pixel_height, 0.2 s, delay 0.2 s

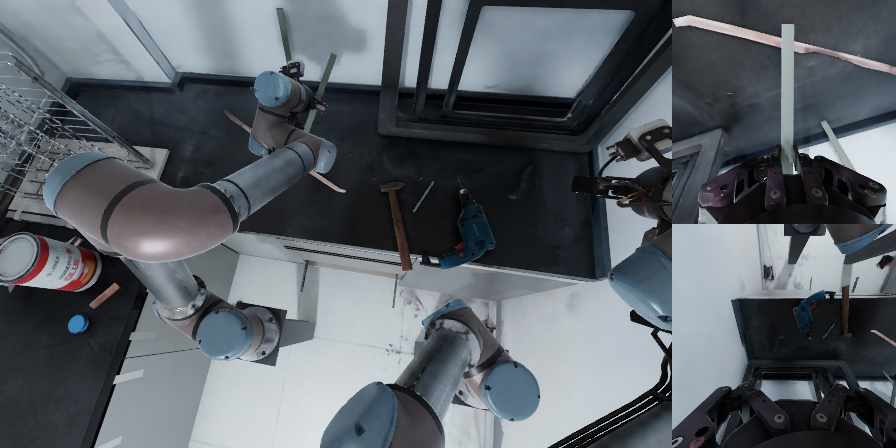R 426 539 234, 10 87 48, -98 1 18, 87. L -139 802 671, 19 82 54, -88 -10 47, 20. Camera 967, -9 95 31, 100 9 0

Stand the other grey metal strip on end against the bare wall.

R603187429500500500501 L325067225554479474481
